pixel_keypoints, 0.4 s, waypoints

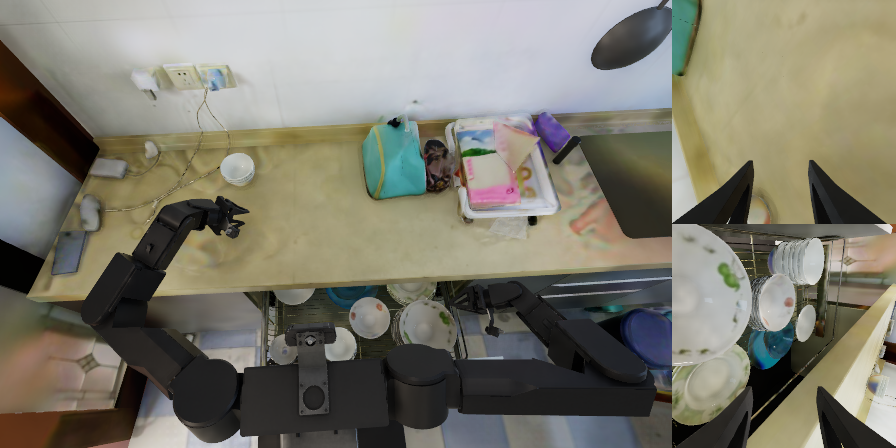R 362 242 1016, -77 30 56, -63 -35 -69, 45. L -289 -22 1051, 62 2 78, -42 85 31, 40. Camera 1021, -1 -46 -89

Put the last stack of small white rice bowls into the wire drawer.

R660609500624623503614616497 L364417531385438541391418554
